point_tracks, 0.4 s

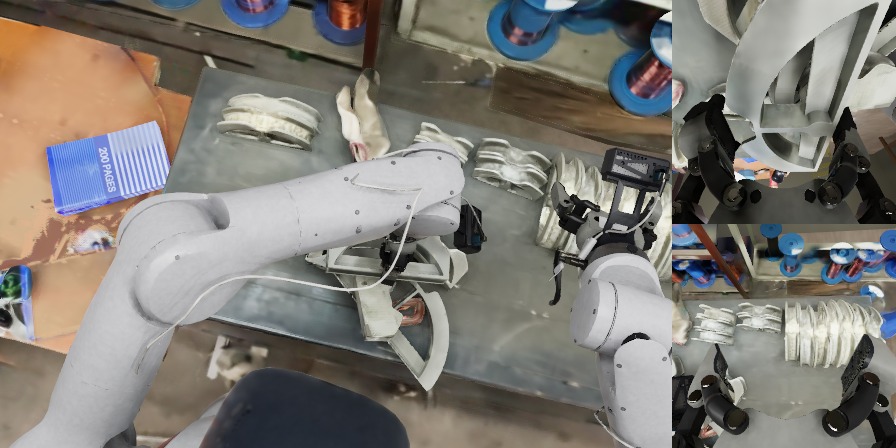R 364 -39 862, 20 -61 77, 97 25 -6, 121. L 84 39 994, -11 33 94, -8 94 -34, 99. Camera 1213, 0 -24 -97
0: (612.0, 251.3, 0.770)
1: (549.8, 183.1, 0.867)
2: (651.1, 208.3, 0.858)
10: (405.7, 224.1, 0.882)
11: (387.2, 285.4, 0.974)
12: (391.2, 213.8, 1.015)

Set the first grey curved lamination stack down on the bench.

10: (406.4, 223.8, 0.880)
11: (389.1, 272.5, 0.979)
12: (391.6, 225.3, 1.006)
